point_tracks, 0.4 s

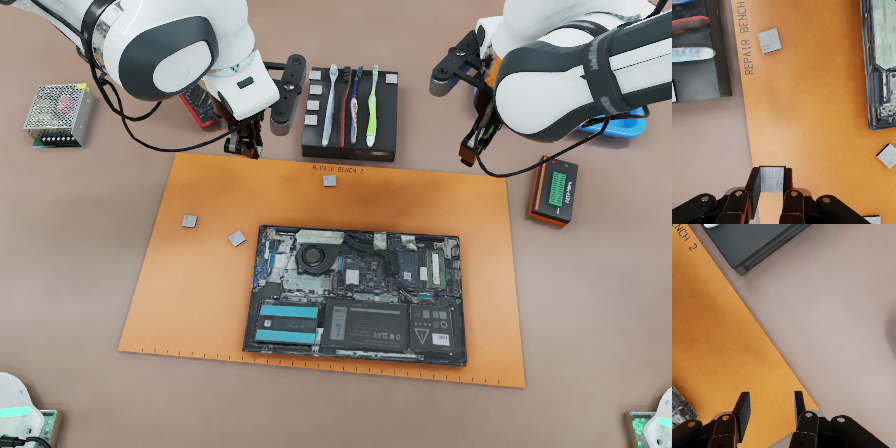R 237 -123 734, 0 43 90, 62 -71 34, 41. L -143 -133 747, 1 42 91, -19 89 -41, 22. Camera 709, 0 -43 -90
0: (499.6, 102.9, 0.626)
1: (466.2, 163.2, 0.724)
2: (484.3, 140.0, 0.745)
10: (238.6, 99.9, 0.639)
11: (250.1, 157.3, 0.739)
12: (256.7, 137.5, 0.756)

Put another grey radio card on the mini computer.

0: (499.6, 102.7, 0.626)
1: (466.3, 162.9, 0.724)
2: (484.2, 139.9, 0.744)
10: (303.2, 81.3, 0.689)
11: (307.0, 133.4, 0.793)
12: (308.1, 124.8, 0.802)
